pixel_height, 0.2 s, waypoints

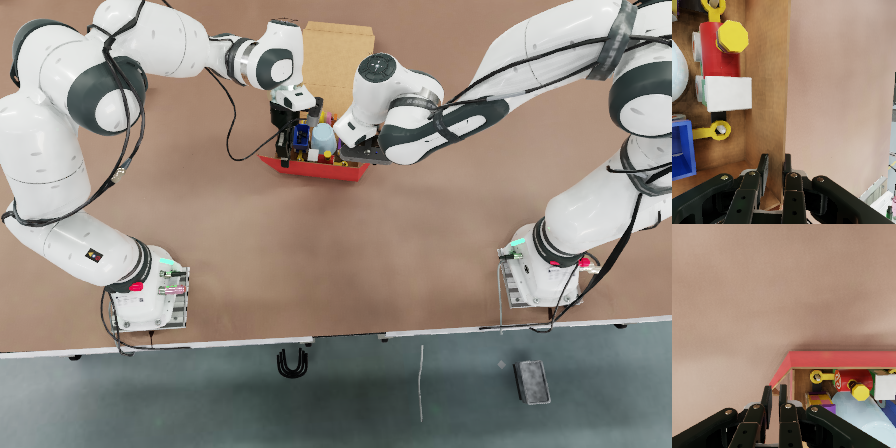R 67 1009 513, 0 100 -1, -99 0 10, 11. L -154 1060 523, -7 82 -57, -10 -58 -81, 19. Camera 1139, -1 95 31, 100 1 0

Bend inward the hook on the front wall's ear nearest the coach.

R363157120501501499501 L285161079500500500499
